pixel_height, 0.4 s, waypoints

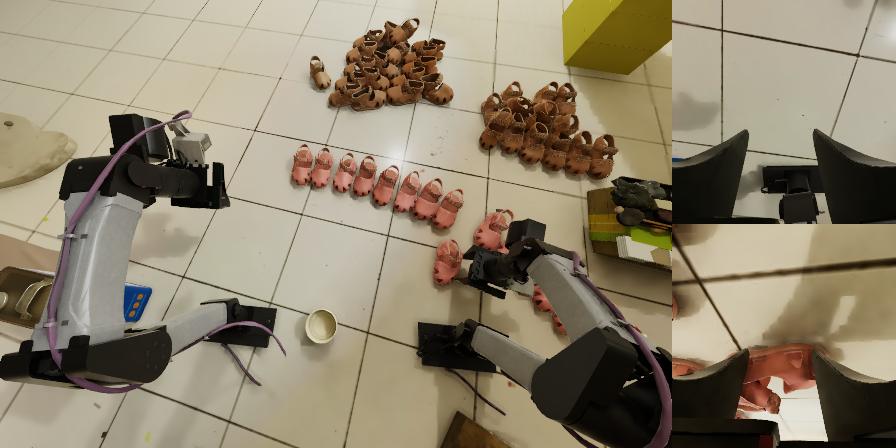R 354 700 108, 0 100 1, -38 1 -93, 68. L -325 500 251, 4 89 45, 100 0 -10, 68. Camera 728, -4 94 34, 100 4 0

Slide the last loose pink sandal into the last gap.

R467274049498517501501 L213200229500500500501
